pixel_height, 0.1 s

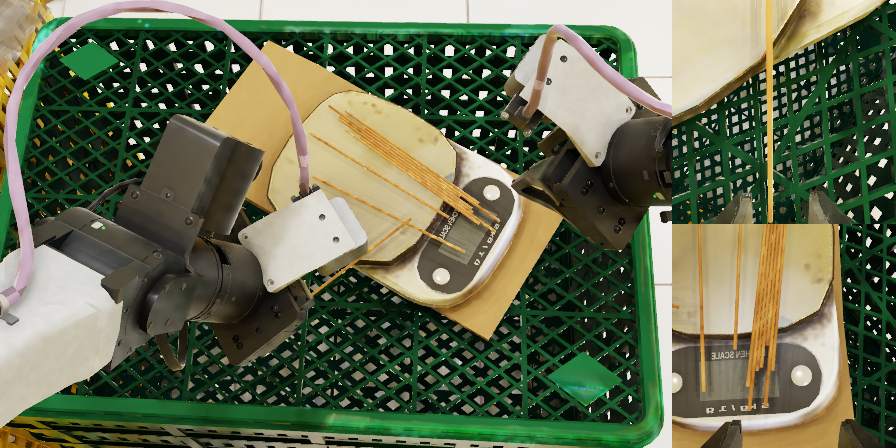R 115 602 289, -52 78 36, 57 1 82, 32. L -78 676 220, 39 89 21, 49 -1 -87, 19. Camera 737, -6 92 38, 100 6 0

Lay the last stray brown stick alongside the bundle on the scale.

R541168135500500500501 L297287065503501497501
